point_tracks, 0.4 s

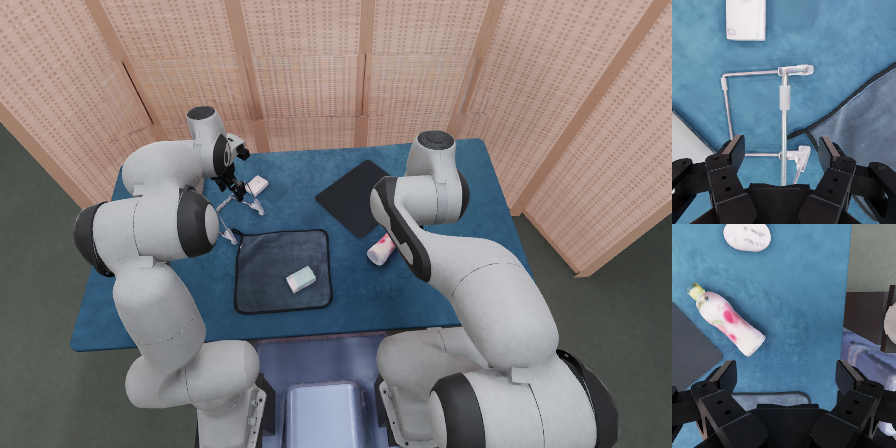R 191 19 1018, 1 55 84, 7 83 -55, 85. L -336 -99 1258, 1 55 83, 81 48 -32, 65. Camera 1176, 0 -53 -85
0: (417.5, 204.0, 0.918)
1: (406.3, 214.8, 1.047)
2: (413.4, 249.0, 0.989)
10: (221.8, 167.9, 1.158)
11: (241.0, 199.1, 1.244)
12: (221.6, 187.0, 1.272)

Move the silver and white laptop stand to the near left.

10: (222.4, 169.4, 1.159)
11: (236.3, 196.6, 1.254)
12: (226.8, 190.6, 1.267)
